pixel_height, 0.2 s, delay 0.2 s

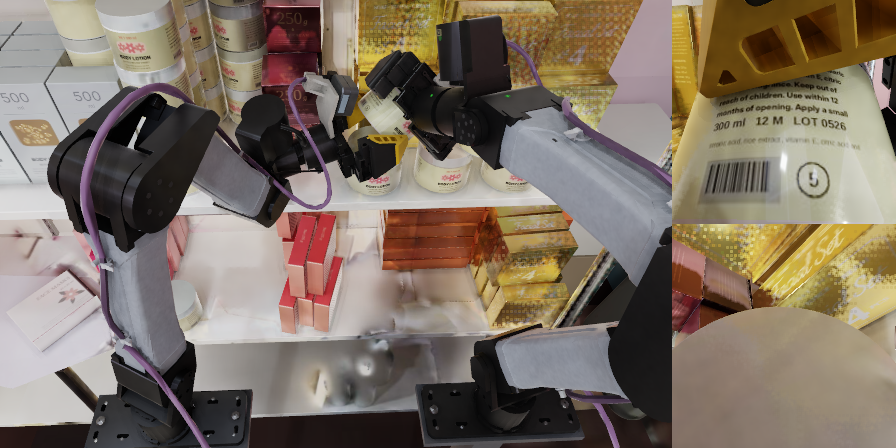R 95 406 591, -32 48 81, 69 71 -15, 93. L 73 429 584, 93 -16 33, 33 -1 -94, 90. Camera 567, 0 75 67, 100 0 0

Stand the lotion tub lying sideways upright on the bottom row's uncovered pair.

R407102164501502499501 L386121138500500500483
